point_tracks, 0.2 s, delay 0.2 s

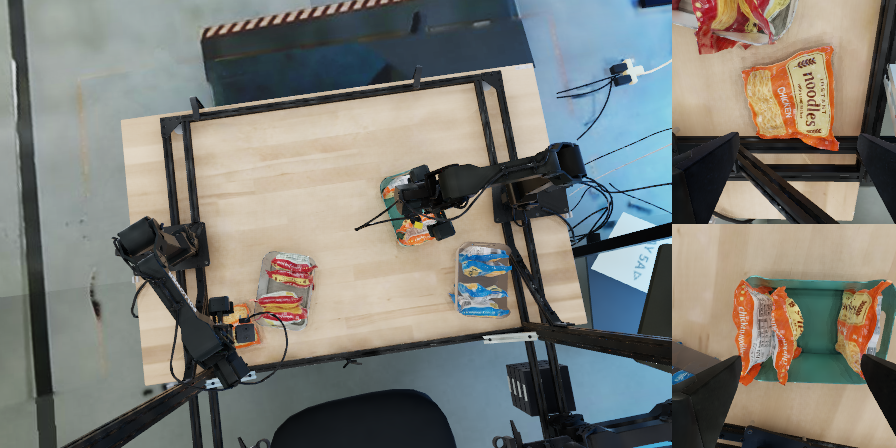R 217 -37 1272, -9 18 98, -36 -92 14, 79. L -269 268 1279, -2 13 99, 10 99 -13, 79. Camera 1448, 0 -15 -99
0: (438.3, 197.4, 1.154)
1: (432.3, 227.4, 1.265)
2: (416.9, 190.4, 1.279)
10: (216.7, 336.9, 1.160)
11: (228.3, 353.1, 1.273)
12: (225.2, 312.4, 1.285)

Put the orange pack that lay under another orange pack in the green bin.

0: (438.3, 197.4, 1.154)
1: (432.5, 227.7, 1.265)
2: (416.9, 190.3, 1.279)
10: (218.9, 337.7, 1.177)
11: (230.1, 350.7, 1.291)
12: (227.1, 315.2, 1.301)
